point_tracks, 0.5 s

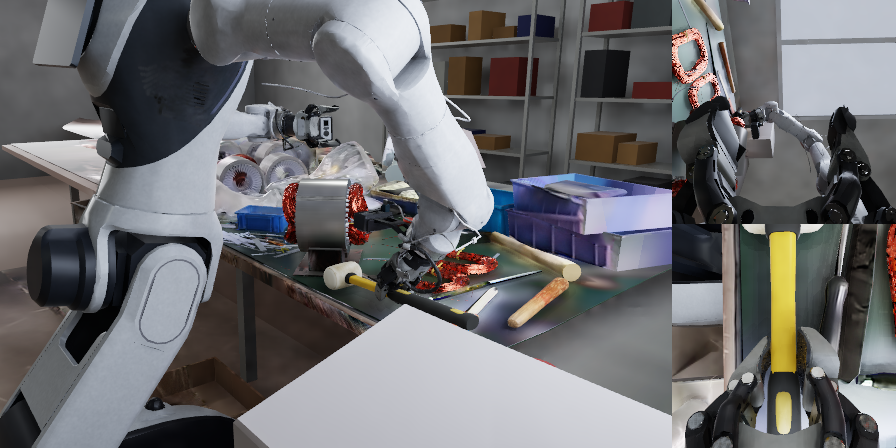R 89 127 1032, -40 62 67, 78 -15 60, 22. L -1 -249 1455, 86 12 -49, 0 -97 -23, 80. Camera 396, 0 -97 -24
0: (417.7, 254.9, 0.951)
1: (376.2, 296.2, 1.019)
2: (393.1, 291.1, 1.045)
10: (296.7, 125.2, 1.514)
11: (335.6, 107.0, 1.443)
12: (335.6, 146.3, 1.467)

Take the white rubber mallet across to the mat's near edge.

0: (418.0, 256.2, 0.951)
1: (380.9, 296.0, 1.025)
2: (389.0, 293.6, 1.037)
10: (296.7, 125.3, 1.514)
11: (335.7, 107.0, 1.443)
12: (335.6, 146.5, 1.467)
